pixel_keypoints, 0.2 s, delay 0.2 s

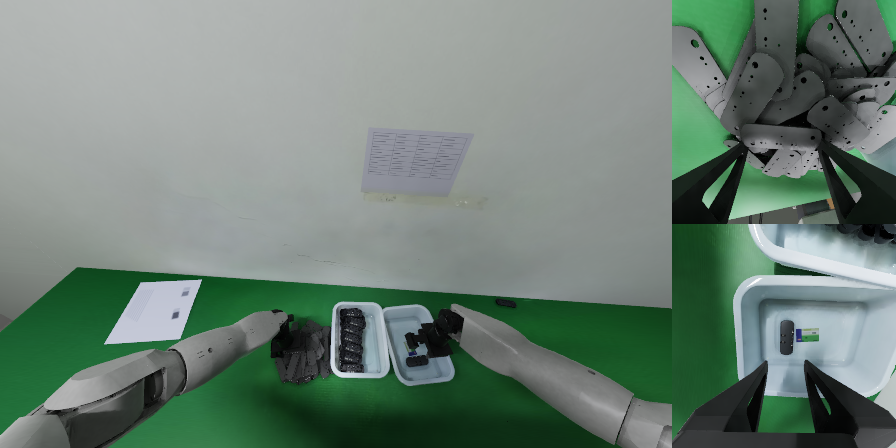R 316 441 797, -15 76 63, -14 -65 75, 45. L -165 495 875, 18 80 58, 98 -21 -1, 83. Base. Camera 985, 2 -76 -65

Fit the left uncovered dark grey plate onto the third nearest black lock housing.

R604663500594705495584670505 L448667500472687500444695500 B500500500
